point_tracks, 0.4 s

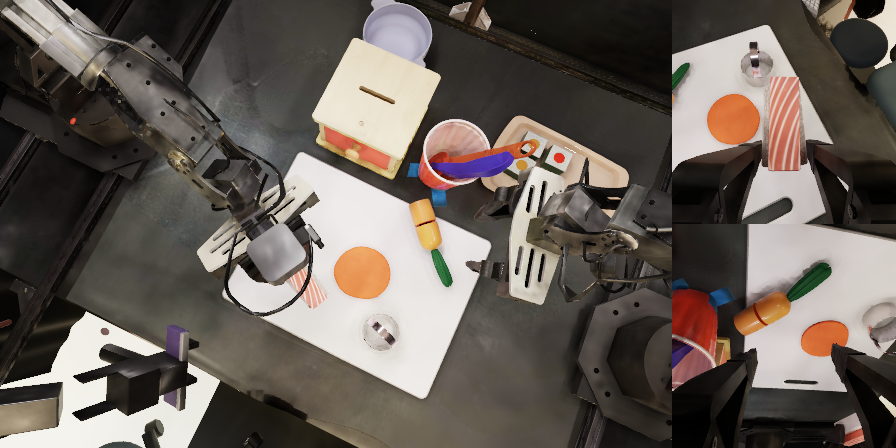R 189 23 571, -26 13 96, -26 94 -20, 57. L -59 58 572, 37 63 68, -77 61 -16, 35. Camera 707, 0 -19 -98
0: (544.3, 230.6, 0.456)
1: (484.4, 213.6, 0.578)
2: (473.0, 269.1, 0.563)
10: (245.8, 207.9, 0.490)
11: (275.3, 280.4, 0.568)
12: (307.7, 254.5, 0.576)

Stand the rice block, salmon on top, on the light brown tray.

0: (510.8, 224.7, 0.438)
1: (449.2, 207.1, 0.558)
2: (439.5, 265.5, 0.543)
10: (268.7, 200.9, 0.485)
11: (322.5, 255.1, 0.566)
12: (330.9, 242.5, 0.570)
